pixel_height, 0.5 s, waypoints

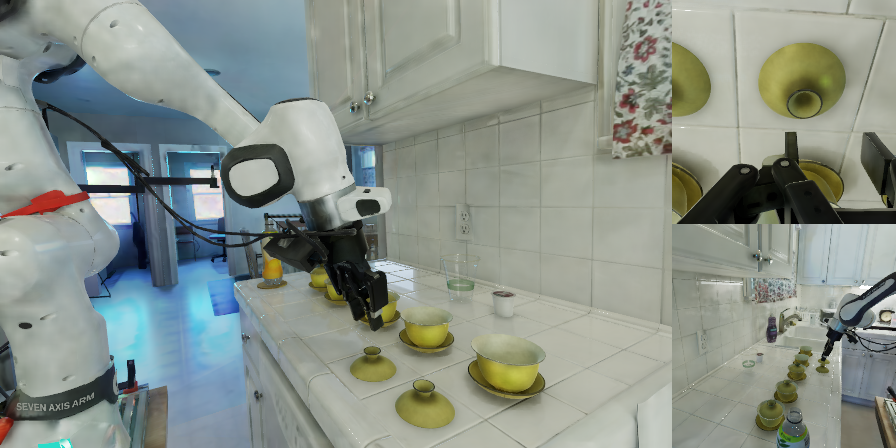R 40 199 510, 26 95 16, -51 -1 86, 46. Camera 280, 0 9 100, 100 5 0

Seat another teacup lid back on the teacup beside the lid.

R370333060499500500501
